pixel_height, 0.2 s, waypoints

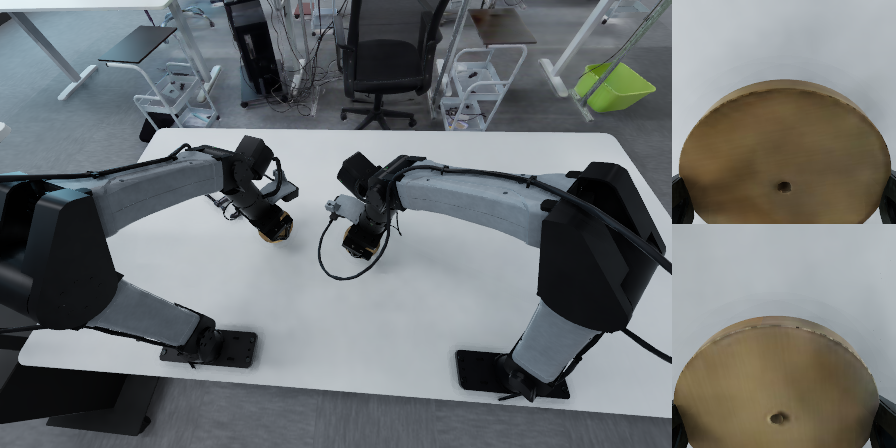R 42 559 283, -18 98 6, 48 3 88, 90. L -182 554 325, 13 99 9, 75 -4 -65, 90. Camera 620, -4 86 50, 100 4 0

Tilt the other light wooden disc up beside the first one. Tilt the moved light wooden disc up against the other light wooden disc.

R369239072508486529484 L282229071511528468484
